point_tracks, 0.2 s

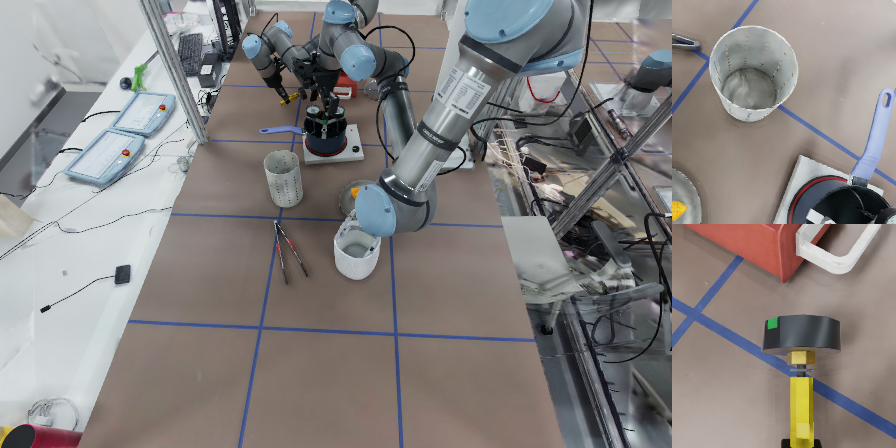R -228 -570 1590, 31 37 87, 49 73 -48, 15. L -54 -368 1108, -20 48 86, -48 -81 34, 80. Camera 1017, 0 -57 -82
0: (274.4, 80.8, 1.485)
1: (285.0, 97.9, 1.599)
2: (288.1, 102.1, 1.582)
10: (325.8, 77.9, 1.006)
11: (312.0, 98.6, 1.125)
12: (326.5, 120.3, 1.092)

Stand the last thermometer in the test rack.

0: (263.6, 70.5, 1.449)
1: (270.1, 90.4, 1.563)
2: (271.2, 93.6, 1.554)
10: (332.0, 81.0, 1.082)
11: (308.7, 85.1, 1.181)
12: (317.2, 113.2, 1.179)
